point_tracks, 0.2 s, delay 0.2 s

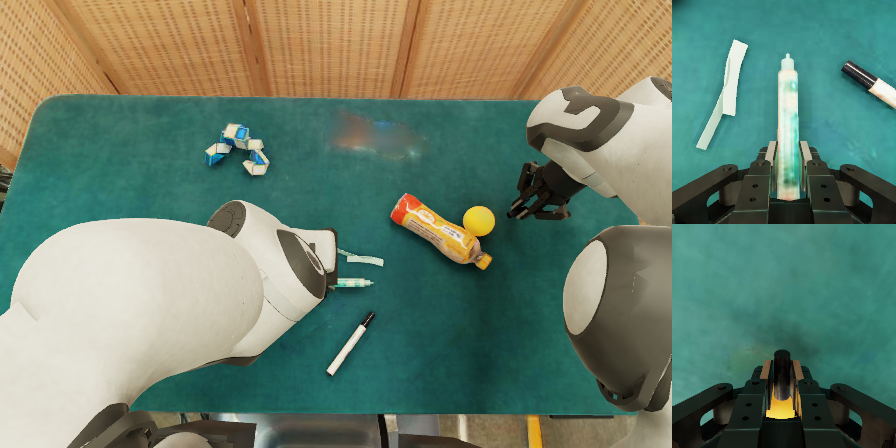R 381 -32 865, -25 46 85, 37 86 -35, 14. L -18 112 833, 39 35 85, 0 93 -38, 16. Camera 858, 1 -37 -93
0: (564.7, 175.7, 0.763)
1: (518.4, 201.4, 0.871)
2: (527.1, 215.4, 0.859)
10: (298.4, 265.0, 0.731)
11: (326.7, 290.1, 0.826)
12: (326.8, 272.3, 0.840)

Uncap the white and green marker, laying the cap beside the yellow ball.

0: (556.0, 181.2, 0.789)
1: (513.9, 208.8, 0.894)
2: (519.4, 216.7, 0.887)
10: (299.5, 266.2, 0.739)
11: (327.6, 286.8, 0.838)
12: (327.6, 276.9, 0.845)
